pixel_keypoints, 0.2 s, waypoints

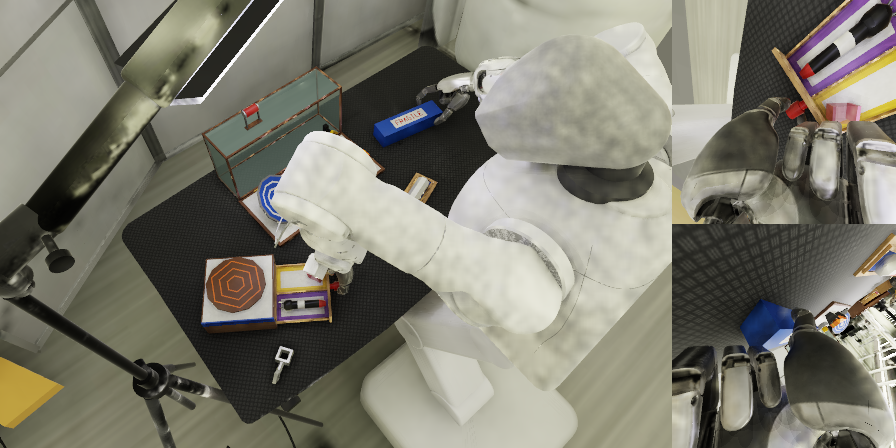R 289 -337 1383, -46 67 58, 48 74 -47, 74, tips -51 -55 202, -48 -141 202, -18 -77 99, 1 -78 93, 19 -85 82. L 7 149 1084, -15 86 49, -19 -51 84, 19, tips -44 83 194, -44 111 195, -21 74 101, -1 77 95, 18 83 84. Camera 1043, 0 -52 -86

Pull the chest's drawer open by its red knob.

R619284501590327493600342507t505490500i504510500 L511531500500581509506605491t495491503i496510503
